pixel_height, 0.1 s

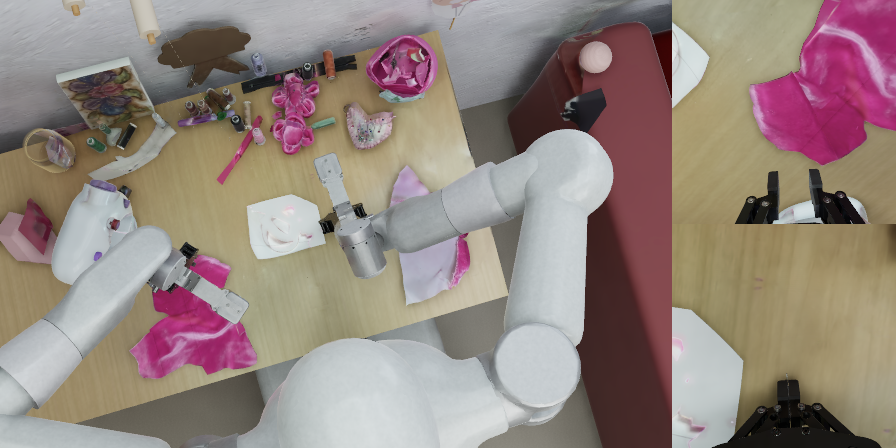R -2 1474 207, -16 91 38, 92 0 40, 0. L -275 1359 85, 0 100 0, -52 0 -86, 24. Camera 1484, 0 99 12, 100 0 0

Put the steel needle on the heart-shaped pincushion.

R338212008500499500499 L185270125500500500501
